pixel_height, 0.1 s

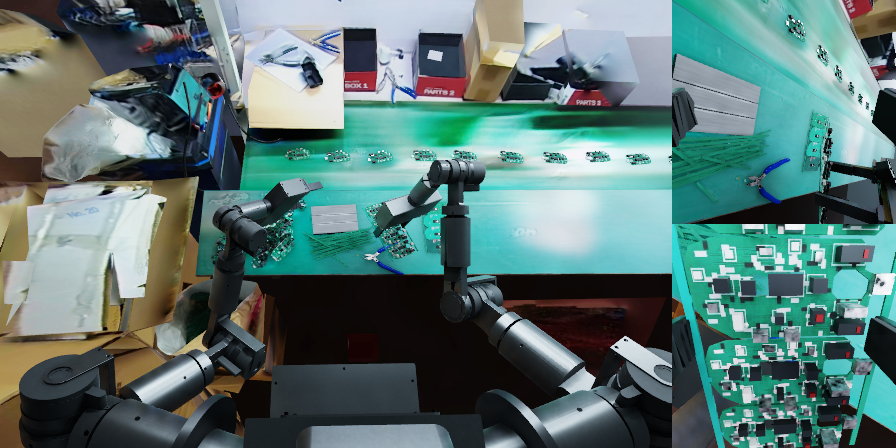R 163 1126 512, -27 96 -4, 86 26 45, 89. L -78 1053 579, 58 62 54, 62 -76 20, 96. Camera 1266, 0 91 42, 100 0 0

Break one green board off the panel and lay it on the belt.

R390228140500500500489 L328203194505511488501
